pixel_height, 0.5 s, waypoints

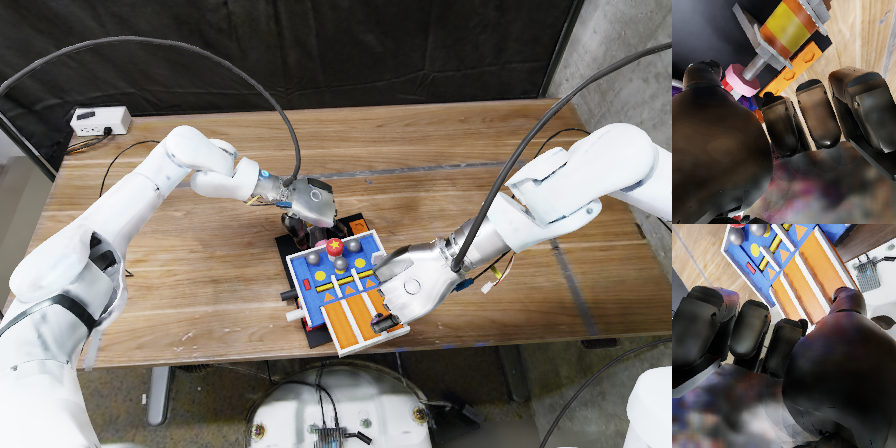R 94 624 258, -9 96 25, 94 0 34, 43, tips -21 -139 240, -20 -192 241, 3 -143 142, 23 -147 143, 40 -148 124. L -32 786 478, 5 100 3, 94 -5 33, 54, tips -49 136 234, -49 201 234, -19 151 138, 1 153 133, 18 163 120. Camera 875, 0 83 55, 100 0 0

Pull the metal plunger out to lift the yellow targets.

R396309251500500500502t500499500i500500500m500500500r500500500 L322245080500500500487t502505499i503493499m500500500
